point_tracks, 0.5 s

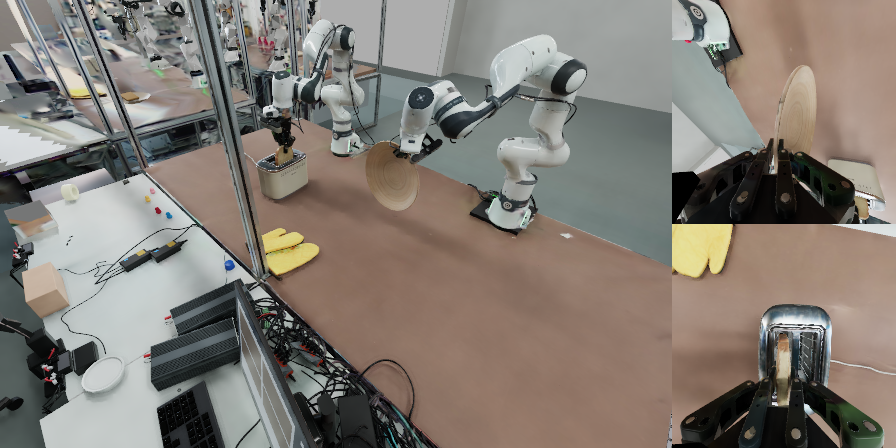R -256 -363 1583, -8 75 66, -81 -43 39, 21. L 270 -266 1247, 9 24 97, -82 57 -7, 7. Camera 925, 0 -79 -61
0: (283.1, 126.5, 1.504)
1: (286.8, 151.2, 1.575)
2: (280.5, 148.3, 1.591)
10: (410.2, 139.3, 1.131)
11: (403.3, 156.7, 1.246)
12: (409.0, 152.8, 1.248)

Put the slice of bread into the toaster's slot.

0: (283.7, 131.4, 1.524)
1: (289.0, 156.4, 1.589)
2: (279.7, 152.2, 1.614)
10: (410.2, 139.3, 1.131)
11: (404.0, 156.2, 1.246)
12: (408.2, 153.3, 1.248)
